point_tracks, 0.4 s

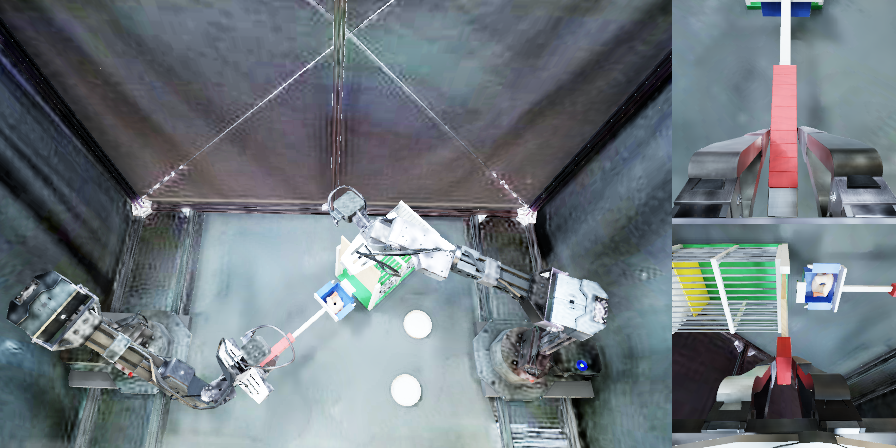R 57 59 909, -24 18 95, -74 60 -30, 14. L -155 311 996, 51 -12 85, 68 67 -31, 19. Camera 1144, 2 -44 -90
0: (381.1, 243.4, 0.795)
1: (367.7, 246.3, 0.914)
2: (356.4, 255.9, 0.904)
10: (235.0, 376.0, 0.894)
11: (276.4, 360.8, 0.990)
12: (266.0, 348.1, 1.002)

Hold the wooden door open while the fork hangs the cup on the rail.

0: (382.1, 241.6, 0.789)
1: (365.9, 246.7, 0.907)
2: (359.2, 252.4, 0.900)
10: (235.0, 376.0, 0.894)
11: (273.8, 357.6, 0.993)
12: (268.5, 351.2, 0.999)
